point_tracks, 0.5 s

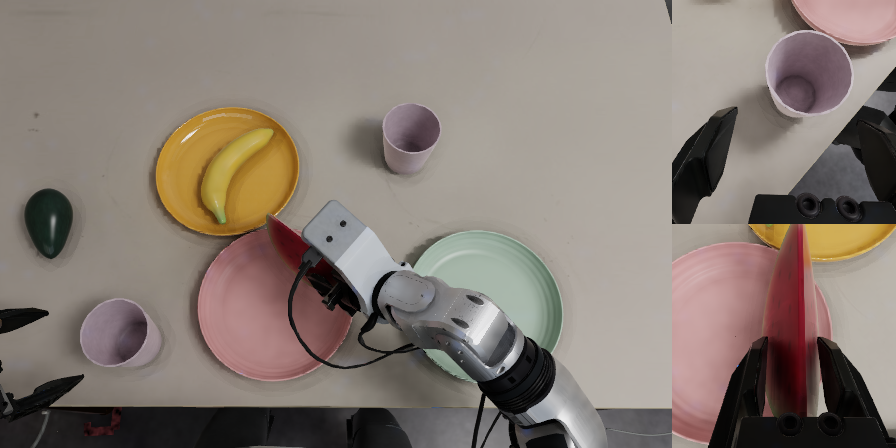R -17 49 632, -59 -19 79, 63 -71 30, 32. L -294 129 563, 59 -13 80, 61 72 -33, 79. Camera 685, 0 -37 -93
0: (389.4, 295.4, 0.538)
1: (307.4, 282.0, 0.624)
2: (335.5, 249.8, 0.640)
10: (-82.7, 389.8, 0.467)
11: (76.9, 386.0, 0.546)
12: (35.6, 310.4, 0.579)

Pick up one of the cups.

0: (388.7, 293.0, 0.536)
1: (310.7, 273.9, 0.625)
2: (331.5, 250.0, 0.636)
10: (-80.6, 399.1, 0.463)
11: (78.7, 395.4, 0.545)
12: (37.9, 316.0, 0.575)
